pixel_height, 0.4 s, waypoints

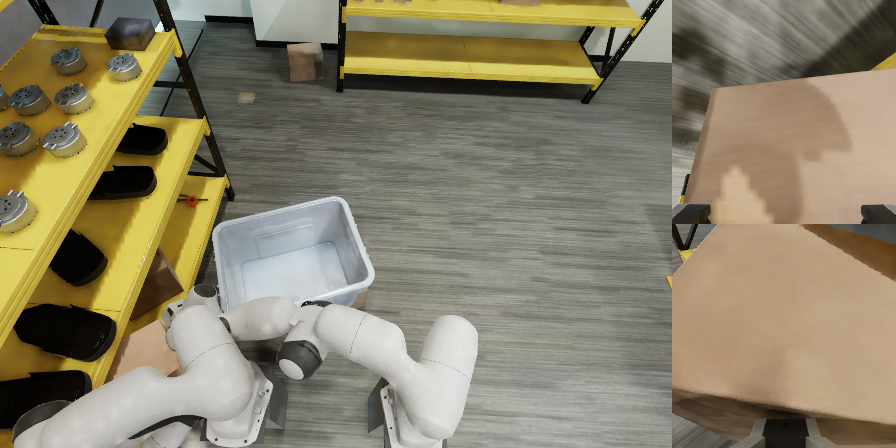R -530 1284 332, -50 78 -38, -69 -9 72, 0. L -521 1411 154, -50 61 61, -81 -9 -58, 75. Camera 1559, 2 84 55, 100 -2 0

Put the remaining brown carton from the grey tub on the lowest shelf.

R177343275500500500501 L179399151501496498503
